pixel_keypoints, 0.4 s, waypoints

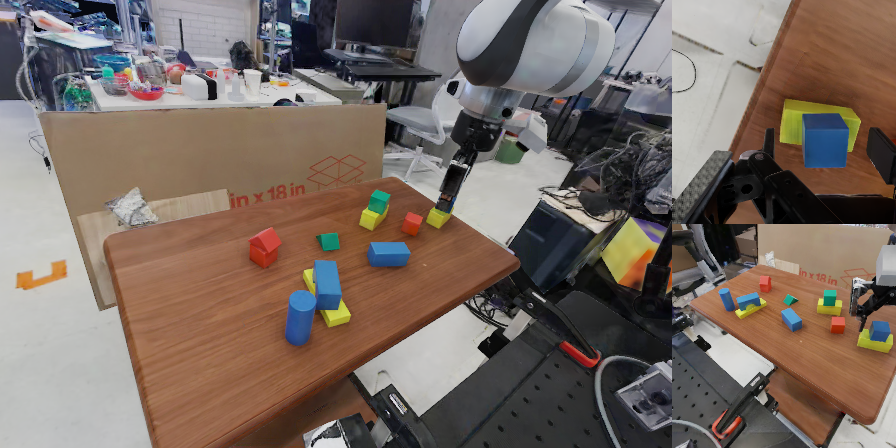R 215 -47 632, -17 80 57, -49 43 -76, 69. Camera 333, 17 -81 -57

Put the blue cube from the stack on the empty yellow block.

R652319430629407447619432427
